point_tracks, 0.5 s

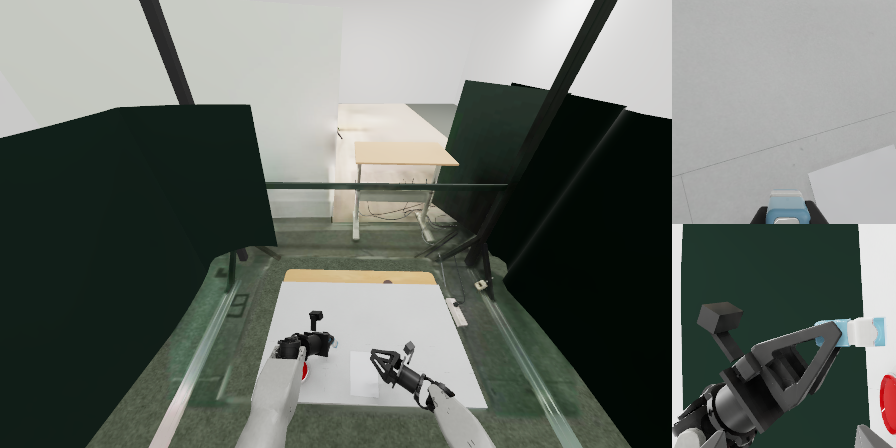R 126 437 748, -82 -35 45, 0 79 61, 50. L -22 425 830, 55 24 80, 84 -16 -53, 14. Base. Camera 950, -1 -79 -62
0: (409.2, 379.7, 0.694)
1: (375.3, 351.2, 0.726)
2: (373.1, 360.4, 0.769)
10: (309.1, 345.8, 0.734)
11: (334.0, 339.9, 0.821)
12: (326.4, 338.9, 0.839)
base: (0.000, 0.000, 0.000)

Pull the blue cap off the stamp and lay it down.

0: (405.8, 375.4, 0.703)
1: (372.5, 347.6, 0.737)
2: (370.7, 356.0, 0.777)
10: (304.7, 348.8, 0.736)
11: (333.4, 338.9, 0.812)
12: (329.8, 339.6, 0.825)
